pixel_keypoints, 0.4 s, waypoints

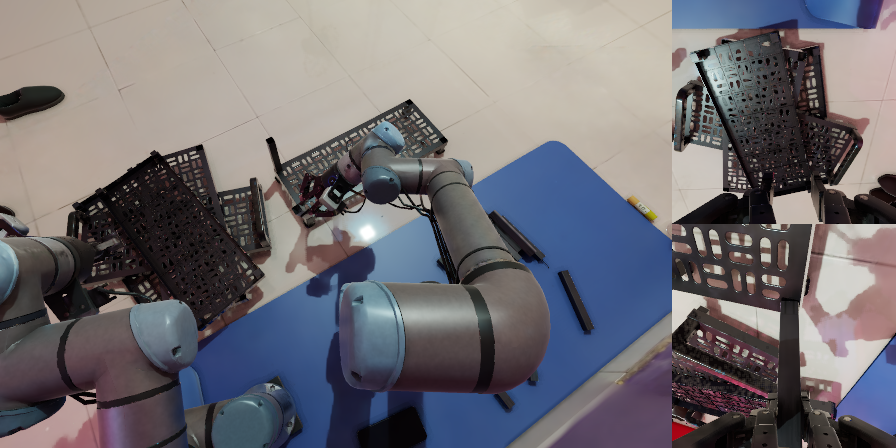R -89 -38 920, -69 50 53, 53 84 -10, 21. L -423 55 609, -25 0 97, -86 45 -22, 36. Camera 1003, 0 -40 -92

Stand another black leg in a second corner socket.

R499431516466467503470477503 L229556500246558499281534501
